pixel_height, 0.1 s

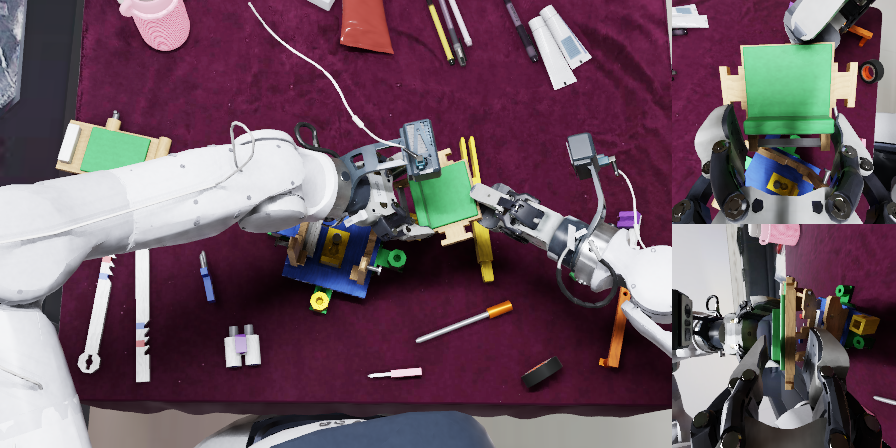R 183 1095 305, -78 32 54, 37 93 -2, 35. L 110 1116 305, 78 63 8, 18 -10 -98, 85. Camera 1326, 0 97 24, 100 0 0

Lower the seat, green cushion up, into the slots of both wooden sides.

R472194225499500500499 L421201210500500500459
